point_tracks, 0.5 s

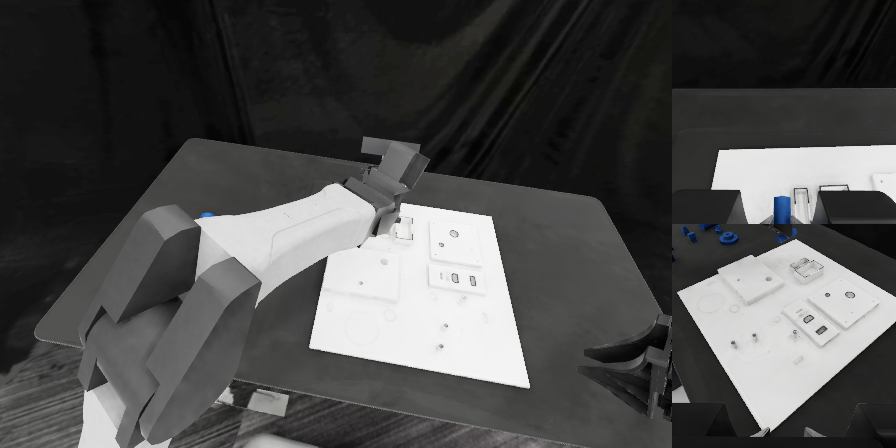R 367 202 414, -58 -12 80, 74 -50 46, 30. L 88 -30 608, 16 -27 95, 98 17 -12, 12. Camera 548, 5 -61 -79
0: (732.1, 419.4, 0.318)
1: (585.3, 376.9, 0.403)
2: (596.7, 352.0, 0.426)
10: (376.1, 225.4, 0.494)
11: (385.4, 211.2, 0.606)
12: (370.4, 208.7, 0.610)

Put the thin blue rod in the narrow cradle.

0: (732.3, 419.4, 0.317)
1: (585.5, 376.9, 0.403)
2: (596.9, 352.0, 0.426)
10: (393.6, 232.7, 0.536)
11: (392.3, 220.0, 0.652)
12: (383.5, 218.6, 0.653)
